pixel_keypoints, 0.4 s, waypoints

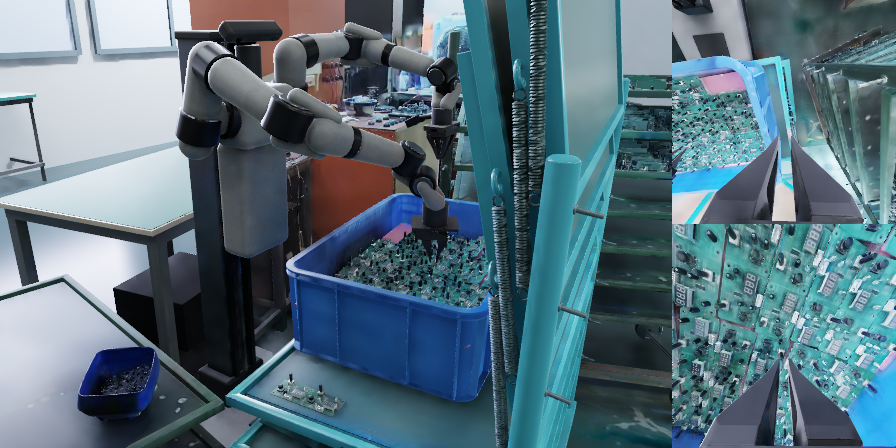R 224 76 1262, 4 89 45, 99 3 -16, 10. L 299 -197 1569, 3 93 36, 62 -30 72, 14. Camera 666, 0 -94 -34

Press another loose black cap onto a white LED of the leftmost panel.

R599481504590550504603551504 L605335500606395498602399502
